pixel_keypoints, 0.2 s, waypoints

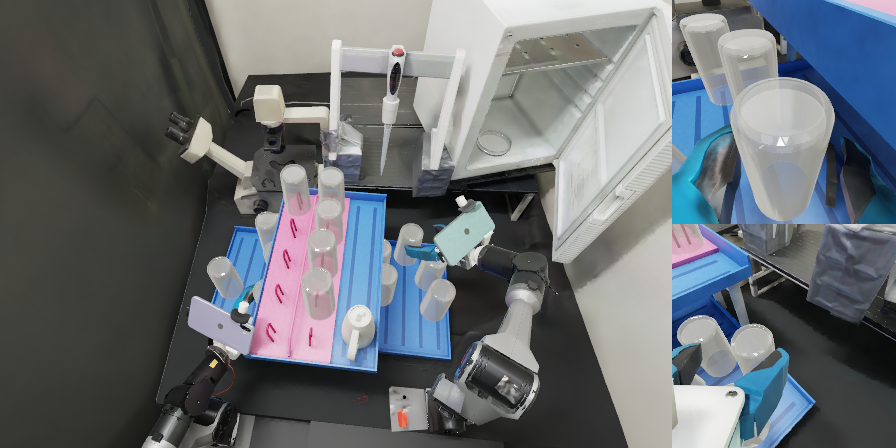R 226 41 968, -48 -23 85, 79 -54 30, 88. L -174 192 960, 42 -45 79, 89 37 -26, 54. Camera 993, -1 -56 -83

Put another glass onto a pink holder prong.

R619543497569541493599504498 L397651477429602483418596471
